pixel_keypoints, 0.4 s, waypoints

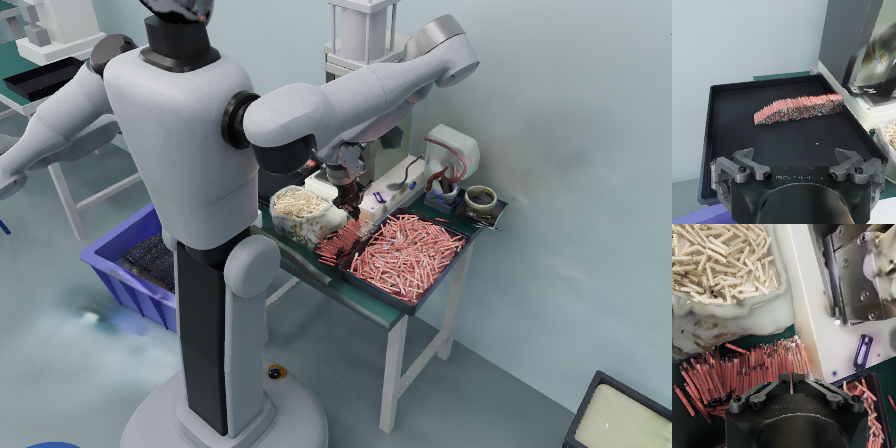R 55 -15 1489, 20 57 79, 77 -60 24, 4. L -351 -239 1594, 66 17 73, 60 48 -64, 102. Camera 1000, 0 -77 -64

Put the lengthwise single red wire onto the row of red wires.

R515453506520495507525489506
